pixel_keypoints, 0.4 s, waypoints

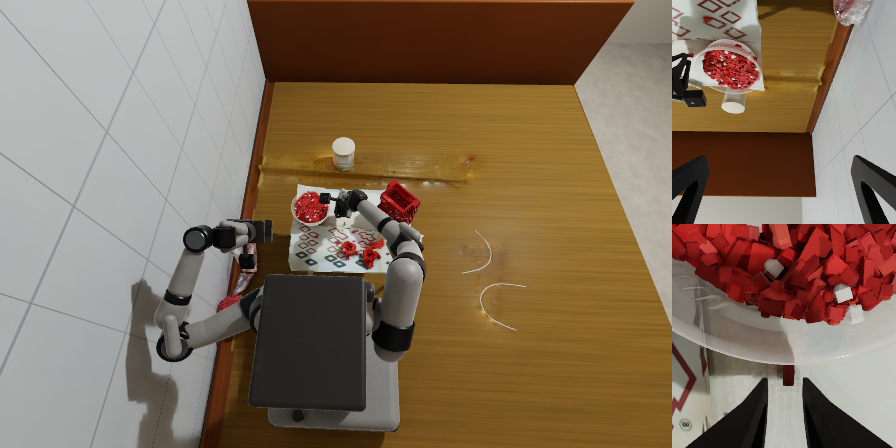R 10 -43 1473, -32 40 86, 14 -88 46, 22. L -256 13 1082, 3 -11 99, -100 -1 3, 89. Camera 1315, -2 -46 -89

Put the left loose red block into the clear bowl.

R510469506501492507502480506 L408514500403506500436506500
